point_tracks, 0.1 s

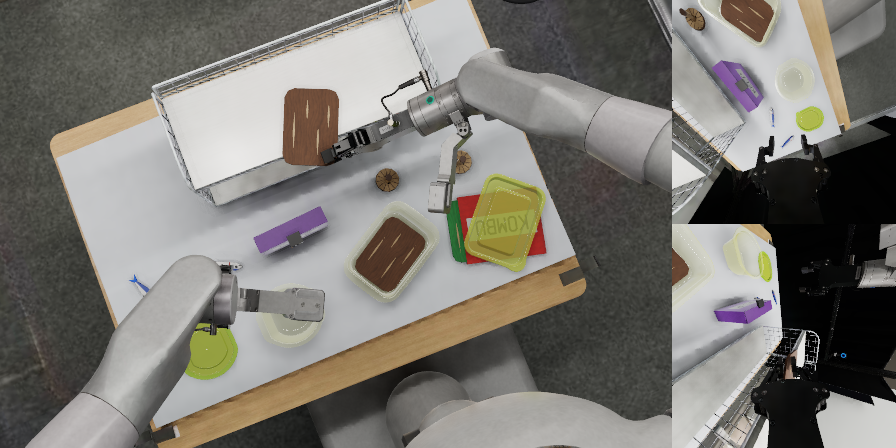R -3 -102 1185, -86 35 37, -38 5 -92, 15. L -161 107 1181, 0 8 100, -4 100 -8, 50. Camera 1378, 0 -8 -100
0: (406.0, 123.0, 1.140)
1: (338.3, 155.6, 1.201)
2: (329.5, 154.9, 1.169)
10: (215.1, 297.5, 1.061)
11: (225.8, 320.1, 1.178)
12: (228.3, 273.0, 1.183)

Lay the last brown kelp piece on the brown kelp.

0: (406.1, 122.8, 1.140)
1: (336.8, 155.4, 1.195)
2: (331.2, 154.9, 1.174)
10: (215.0, 297.4, 1.061)
11: (225.8, 320.3, 1.178)
12: (228.4, 272.7, 1.183)
